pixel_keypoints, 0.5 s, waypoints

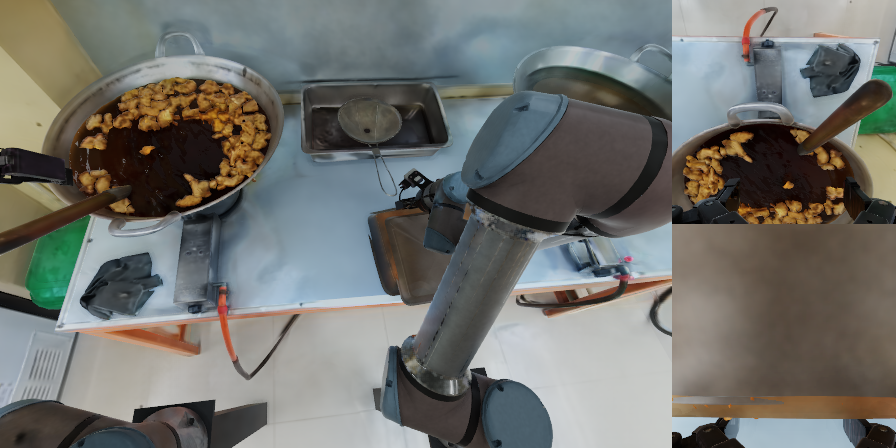R 255 -64 999, -11 6 99, -98 14 -12, 88. L -414 -61 413, -9 2 100, -99 7 -9, 88. Camera 856, 5 -47 -88

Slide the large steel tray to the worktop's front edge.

R596480479595482483564491479
